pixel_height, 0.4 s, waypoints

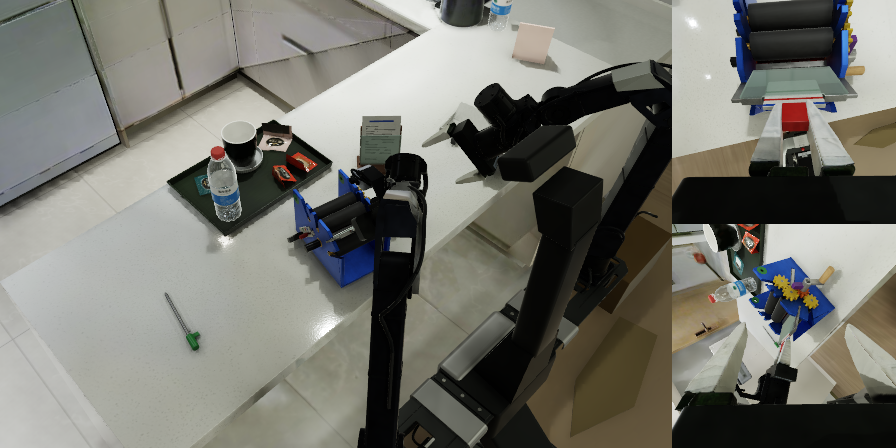R 220 897 953, -64 72 26, 65 69 -32, 97. L 63 972 849, -32 81 50, 84 0 54, 22. Camera 1148, 0 75 66, 100 0 0

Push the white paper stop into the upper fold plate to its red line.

R443163251500500500501 L367225173500500500489
